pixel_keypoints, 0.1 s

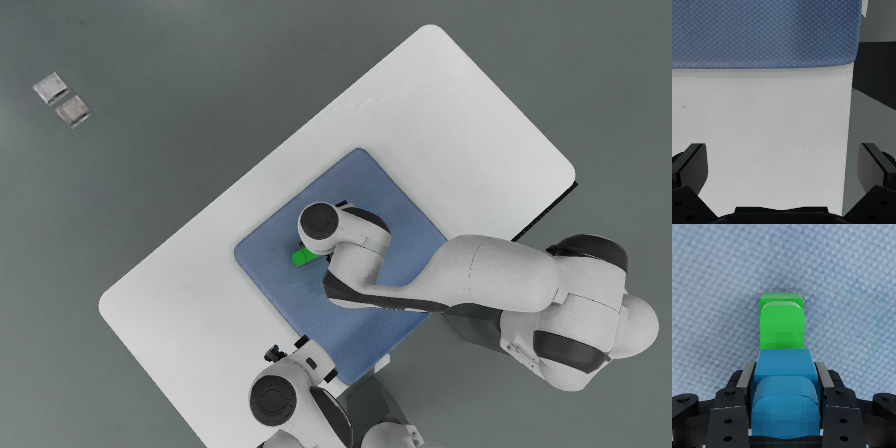R -28 47 1288, 1 16 99, 45 88 -15, 30. L -78 306 1084, 4 17 99, 67 73 -15, 85. Camera 1402, 0 -14 -99

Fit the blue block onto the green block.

R485520500484523499488534502
